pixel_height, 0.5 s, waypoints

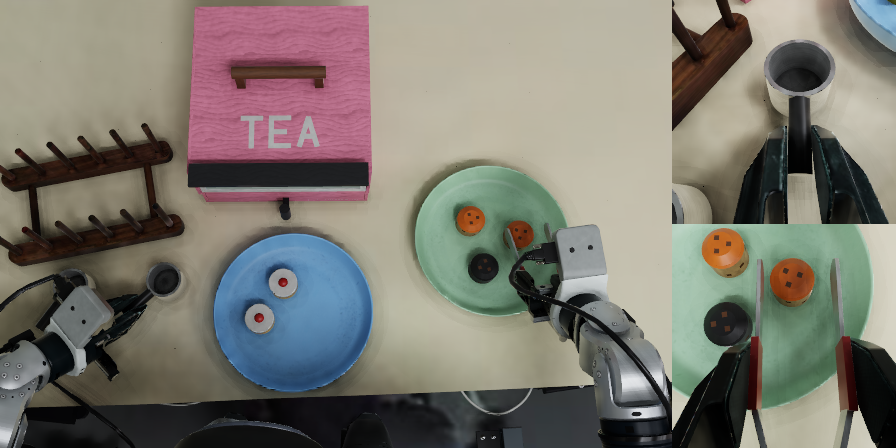R 241 863 184, -10 80 60, 99 3 13, 50. L -243 903 152, 59 60 54, 67 0 -74, 12. Camera 930, 0 96 27, 100 0 0

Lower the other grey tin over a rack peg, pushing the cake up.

R536270043500492498497 L135306027500500500488
